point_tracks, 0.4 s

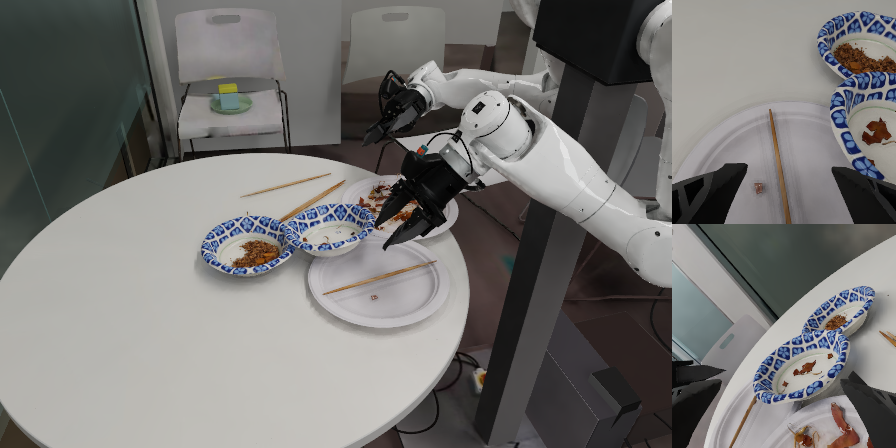R 90 -187 1157, -55 60 -59, -58 24 78, 72. L 82 16 932, -68 67 28, -23 -57 79, 49. Camera 687, 0 -81 -59
0: (403.4, 111.4, 1.227)
1: (391.2, 129.8, 1.121)
2: (364.2, 145.1, 1.193)
10: (433.4, 185.5, 0.898)
11: (377.4, 222.1, 0.959)
12: (389.3, 245.0, 0.905)

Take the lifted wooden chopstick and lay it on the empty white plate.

done
